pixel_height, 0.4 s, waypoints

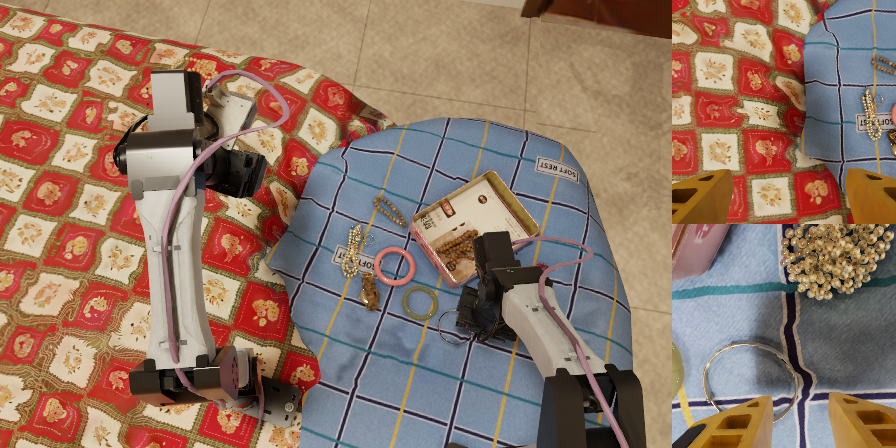R 252 1019 238, 2 100 3, 94 -1 -33, 29. L -151 744 408, 17 87 45, 94 -1 -34, 58. Camera 1070, 0 92 39, 100 0 0

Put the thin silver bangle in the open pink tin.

R477329046496500500499 L231163323499500500499
